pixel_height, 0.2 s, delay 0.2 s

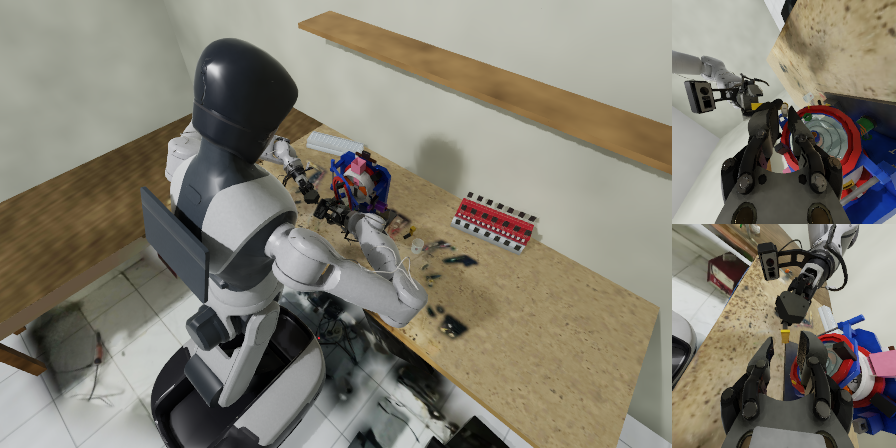R -39 947 864, -66 29 70, 46 -59 67, 34. L -82 978 925, 53 41 -74, 18 80 57, 7. Camera 1164, 0 77 63, 100 0 0

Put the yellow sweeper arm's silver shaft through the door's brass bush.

R323206212499500500495 L315201187500500500493
